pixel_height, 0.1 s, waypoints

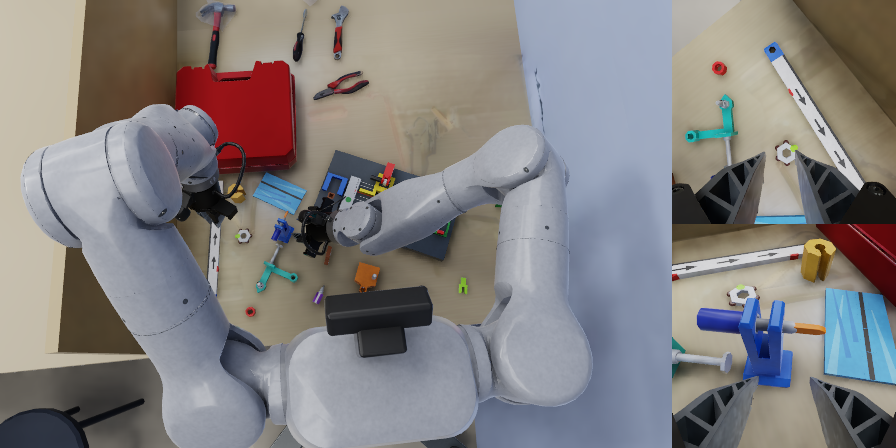R -93 1005 307, -65 72 24, 31 -4 95, 35. L -255 878 282, -2 96 -27, -86 12 50, 21. Camera 1057, 0 95 30, 100 0 0

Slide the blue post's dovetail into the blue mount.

R293230050498505502501 L215220179500500501501
